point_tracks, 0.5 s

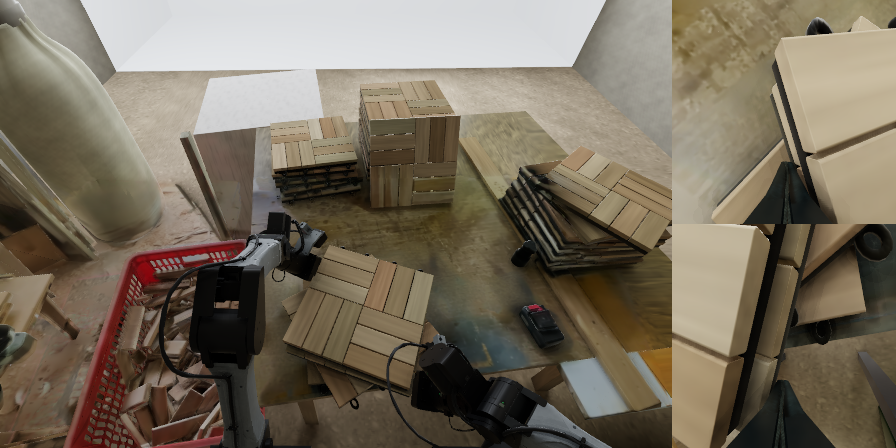R 174 348 704, -30 30 91, 94 28 21, 0. L -47 125 909, 56 30 77, 75 22 -62, 0. Camera 825, -1 -66 -75
0: (452.1, 396.4, 0.595)
1: (413.4, 385.8, 0.701)
2: (421.7, 387.5, 0.706)
10: (289.8, 260.2, 0.816)
11: (321.4, 270.6, 0.903)
12: (316.2, 268.4, 0.915)

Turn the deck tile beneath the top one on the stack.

0: (408.2, 410.6, 0.576)
1: (379.4, 387.1, 0.690)
2: (387.3, 391.5, 0.692)
10: (311.1, 250.3, 0.848)
11: (344.7, 269.1, 0.908)
12: (341.4, 265.7, 0.924)
